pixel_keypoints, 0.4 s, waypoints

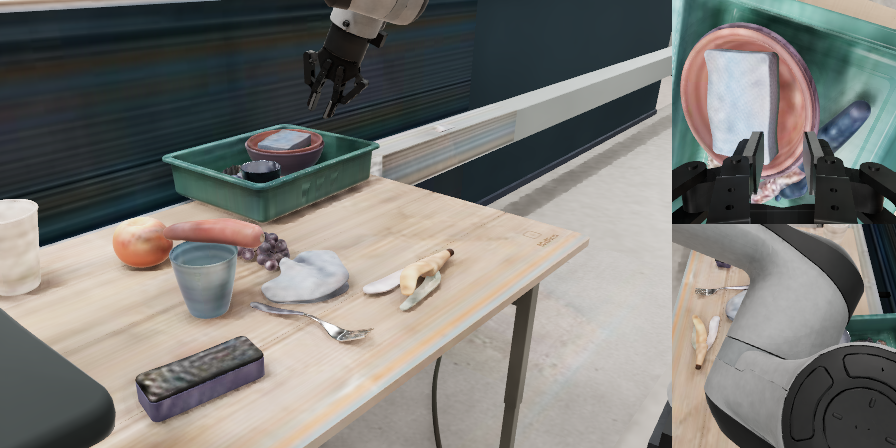R -27 -225 1165, -36 78 51, 85 50 -16, 25. Camera 409, 0 -92 -40

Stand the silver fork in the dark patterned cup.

R503242351472347338496356352
